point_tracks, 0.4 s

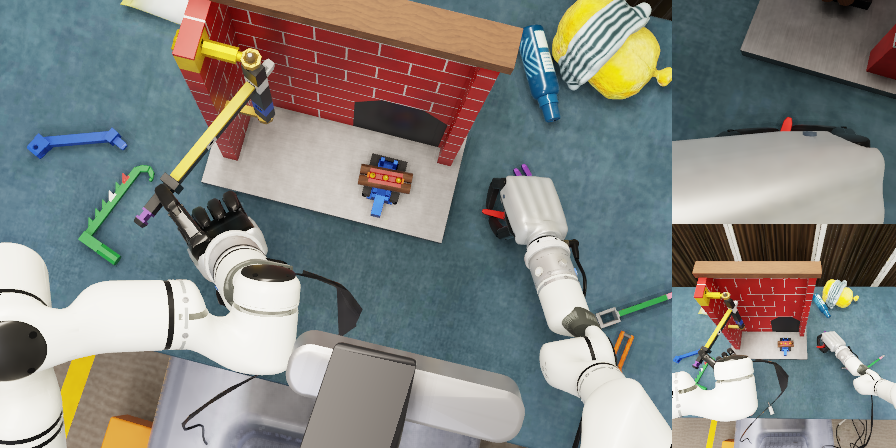R 236 -15 1381, -50 17 85, -5 -98 17, 9, tips -13 84 125, -11 118 131, -17 90 80, -35 89 75, -54 94 72. L -196 -36 1028, -81 -57 12, 1 19 98, 29, tips 21 70 129, 23 121 135, 24 86 78, 40 87 71, 58 93 65. Camera 1360, 0 -18 -98
0: (544.6, 199.0, 1.279)
1: (490.6, 223.8, 1.378)
2: (489.2, 204.9, 1.383)
3: (-0.013, 0.084, 0.125)
4: (-0.011, 0.118, 0.131)
5: (-0.017, 0.090, 0.080)
6: (-0.035, 0.089, 0.075)
7: (-0.054, 0.094, 0.072)
10: (249.1, 252.6, 1.014)
11: (168.9, 197.2, 1.052)
12: (160.4, 187.6, 1.004)
13: (0.021, 0.070, 0.129)
14: (0.023, 0.121, 0.135)
15: (0.024, 0.086, 0.078)
16: (0.040, 0.087, 0.071)
17: (0.058, 0.093, 0.065)

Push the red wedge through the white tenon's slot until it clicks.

0: (547.6, 196.6, 1.261)
1: (492.2, 219.0, 1.360)
2: (491.3, 206.0, 1.364)
4: (-0.011, 0.119, 0.131)
10: (258.8, 267.0, 1.024)
11: (186.4, 204.7, 1.068)
12: (177.9, 193.7, 1.014)
